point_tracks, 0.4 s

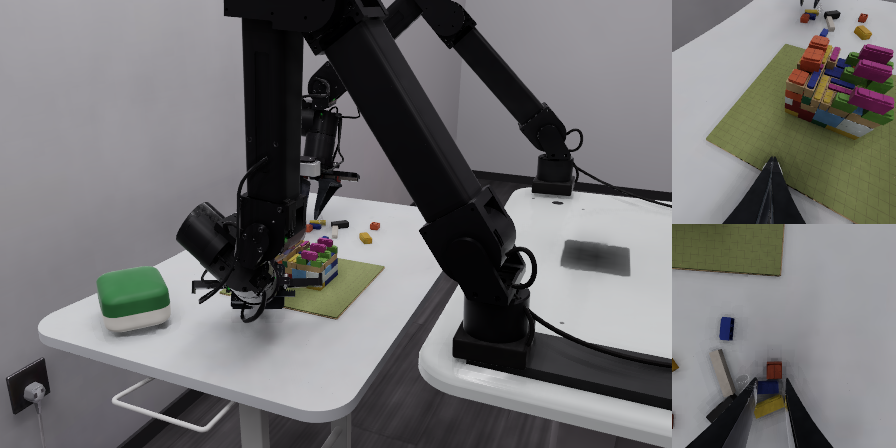R -50 -22 1165, -15 99 -6, -94 -12 32, 25. L -105 100 882, 0 25 97, 100 -2 1, 0. Camera 409, 0 -94 -34
0: (319.2, 150.8, 1.172)
1: (320.8, 213.6, 1.158)
2: (299.0, 211.0, 1.172)
10: (252.8, 279.6, 0.766)
11: (270.6, 293.2, 0.882)
12: (256.7, 293.5, 0.882)

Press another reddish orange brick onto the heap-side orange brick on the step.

0: (318.2, 159.9, 1.173)
1: (319.6, 222.8, 1.159)
2: (297.9, 220.0, 1.173)
10: (252.8, 279.6, 0.766)
11: (270.5, 293.3, 0.882)
12: (256.7, 293.6, 0.882)
